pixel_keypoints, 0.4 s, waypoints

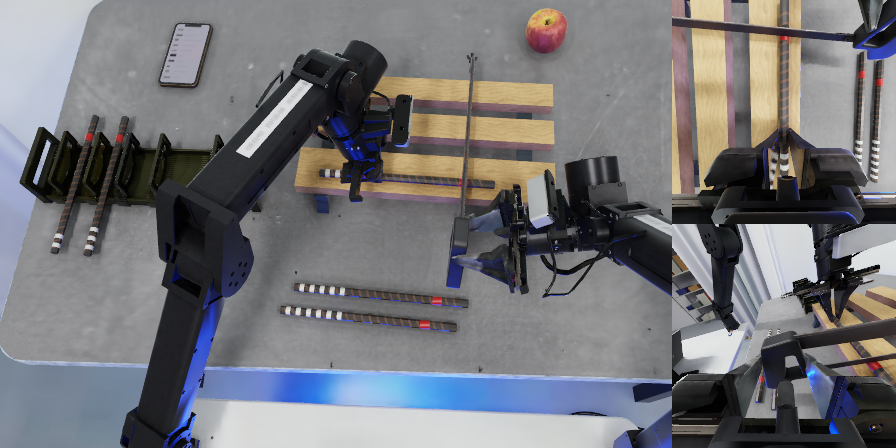R 173 26 792, -92 12 37, 16 -74 65, 56. L 63 -77 888, 37 43 82, -13 90 -41, 12. Camera 863, -9 -41 -91

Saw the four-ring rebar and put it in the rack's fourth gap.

R718515500627547516627519484 L513362500539435503541418497
